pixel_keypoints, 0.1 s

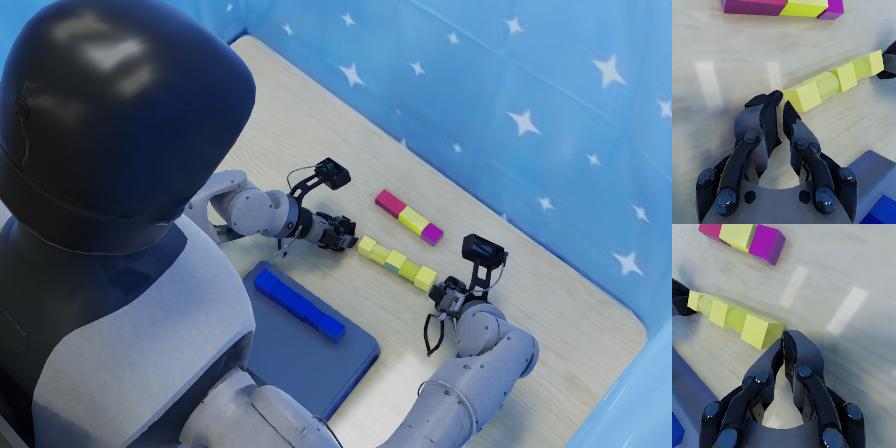R 184 112 1474, -23 -29 93, 87 37 33, 0. L 26 29 1523, 74 25 63, 51 39 -76, 0. Camera 1369, 0 -48 -88

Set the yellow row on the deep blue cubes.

R622630504592586503601592503 L470504499523532499517526499
